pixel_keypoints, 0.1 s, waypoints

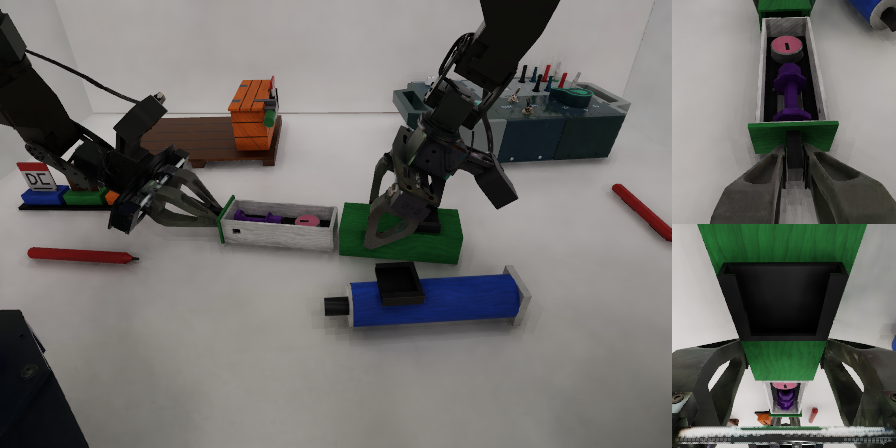R 47 1 491, -41 70 59, -14 59 -79, 57. L -159 -10 515, 88 44 19, -12 59 -80, 9. Camera 324, -1 -80 -60

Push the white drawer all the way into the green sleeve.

R589385501539479491535525510 L294425502381495507386482493
